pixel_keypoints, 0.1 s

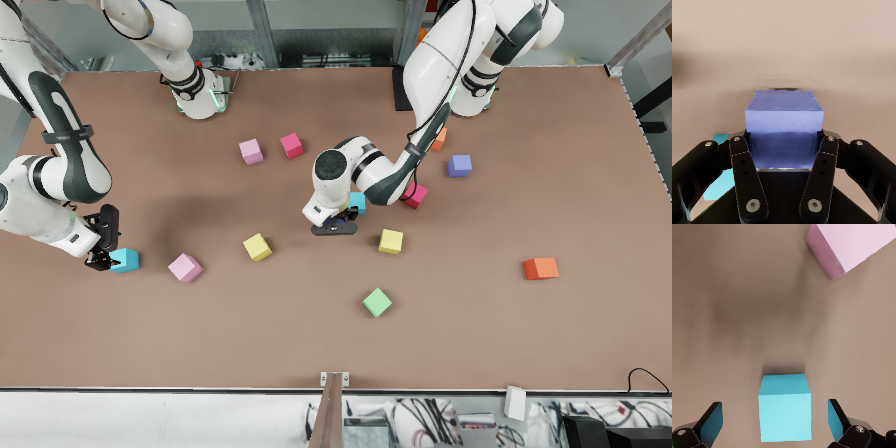R -655 76 858, -2 35 94, 23 91 -34, 88. L -1 -8 933, 3 33 94, -100 2 2, 57. Camera 935, -2 -33 -94

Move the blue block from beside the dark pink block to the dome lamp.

R241532517276521517275575515 L498477505494498504504497505
